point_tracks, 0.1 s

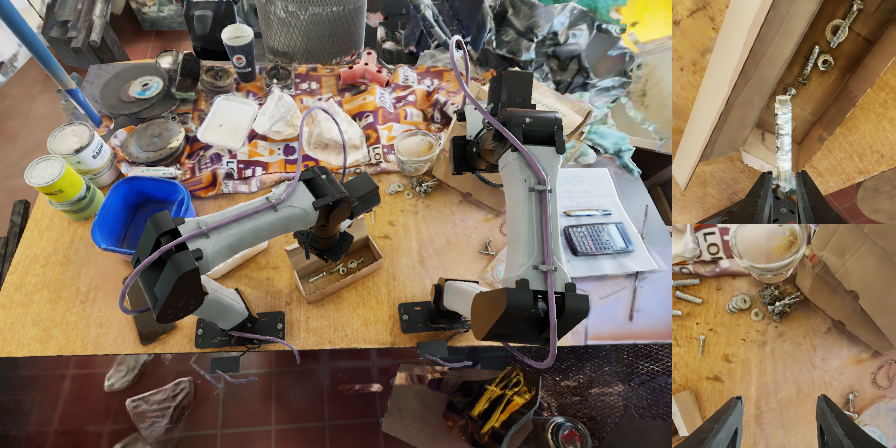R 254 -126 736, -3 -1 100, 100 -7 2, 37. L -29 60 781, -6 42 90, 84 51 -19, 12. Camera 874, 0 -45 -89
0: (489.4, 149.5, 0.616)
1: (448.9, 161.7, 0.736)
2: (477.0, 159.9, 0.737)
10: (323.9, 229.0, 0.673)
11: (328.5, 256.1, 0.778)
12: (316.1, 248.2, 0.784)

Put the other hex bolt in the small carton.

0: (489.4, 149.3, 0.616)
1: (448.6, 161.6, 0.736)
2: (477.1, 159.8, 0.737)
10: (322.9, 243.4, 0.695)
11: (327.4, 265.4, 0.803)
12: (320.4, 255.4, 0.811)
